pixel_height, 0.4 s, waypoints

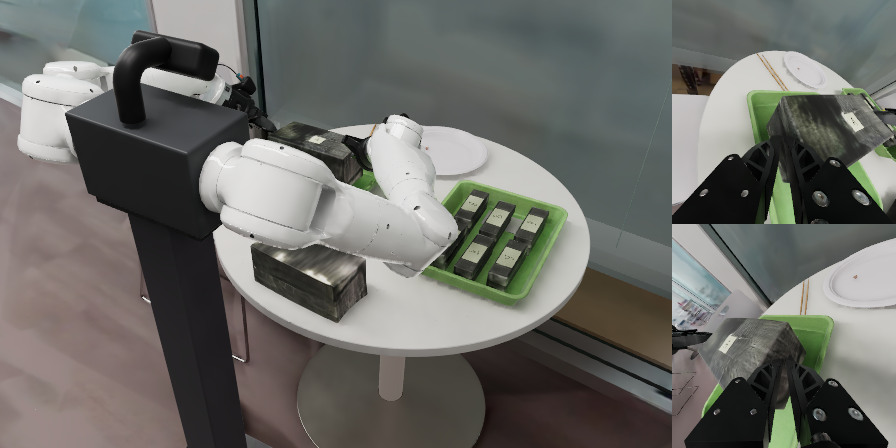R 47 787 1306, -28 58 76, 86 50 -7, 0. L -161 787 1433, 71 67 20, 56 -38 -74, 0. Camera 922, -1 60 80, 100 1 0

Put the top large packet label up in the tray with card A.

R356161124501499501500 L279136126500502498500
